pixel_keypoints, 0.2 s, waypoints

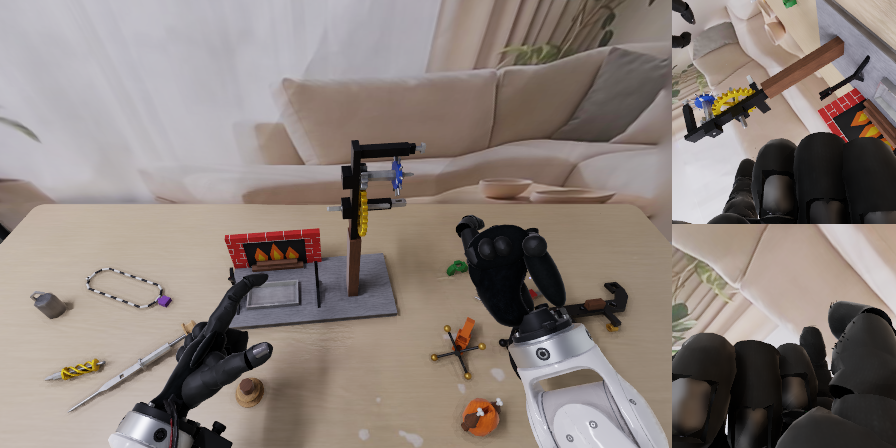R 205 17 504, -13 -22 97, 17 96 24, 16, tips -6 -138 198, 11 -159 198, -4 -123 119, -5 -129 104, 21 -117 97. L -79 143 460, 95 -31 5, -22 -54 81, 94, tips -69 97 197, -43 217 202, -4 127 108, 4 136 94, 15 128 80. Camera 622, -1 -70 -72

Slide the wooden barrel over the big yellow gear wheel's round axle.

R712523580653504576660541559t500500500r500500500
